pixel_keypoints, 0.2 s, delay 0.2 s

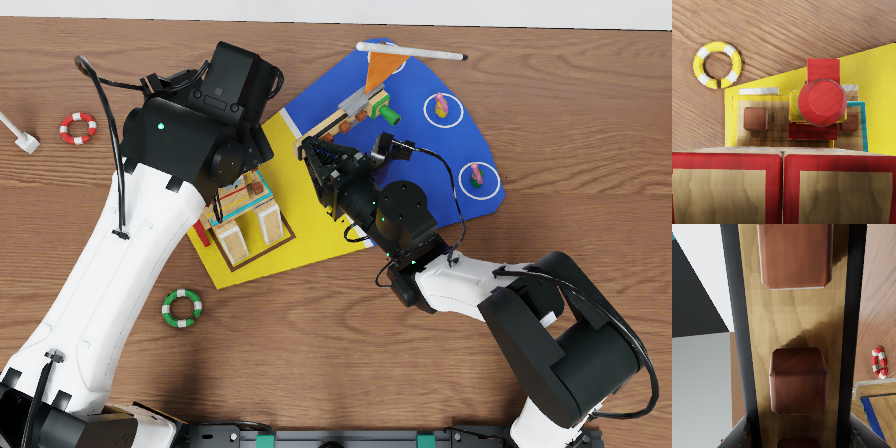R -35 -103 801, -68 -68 28, -4 42 91, 31. L -161 -85 704, -27 -13 96, 87 -45 18, 90. Camera 893, 3 -36 -93

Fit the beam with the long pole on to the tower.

R531470489471377502471387468 L376398522412373520329428519
